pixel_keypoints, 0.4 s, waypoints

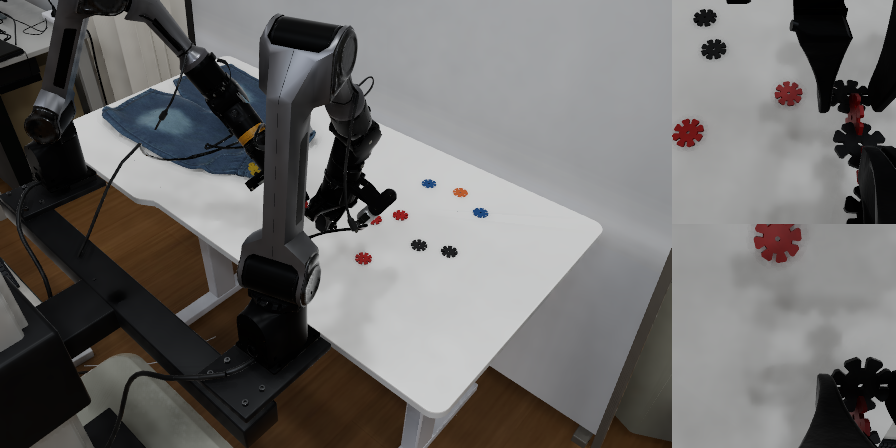R -13 -7 1067, -21 63 75, -61 51 -60, 31. L -66 -50 1083, 59 80 10, -60 52 -60, 2. Camera 794, 0 -76 -66

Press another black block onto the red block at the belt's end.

R507428498496494488489502506 L426382499457470493470454503
